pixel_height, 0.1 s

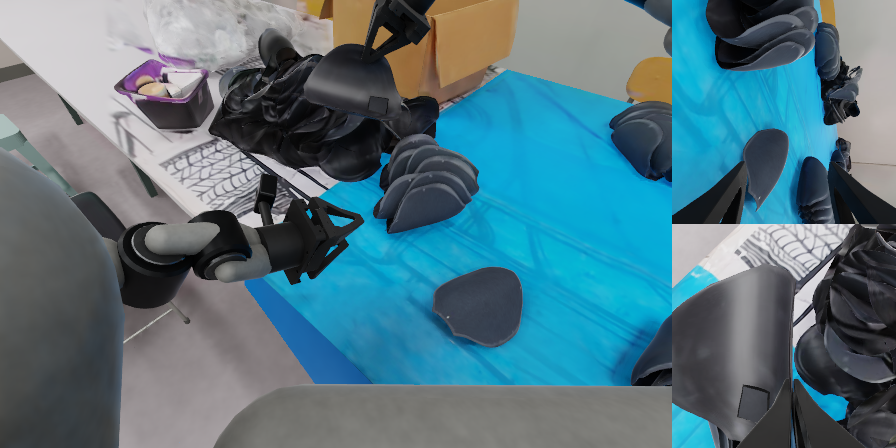R 52 194 554, -56 83 7, 1 -8 100, 2. L 17 346 315, 80 32 52, 37 -93 0, 51. Base. Camera 483, 0 72 69, 100 0 0

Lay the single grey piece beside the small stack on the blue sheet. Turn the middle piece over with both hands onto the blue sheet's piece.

R369055288500500500498 L335216147505502500499 B500500500
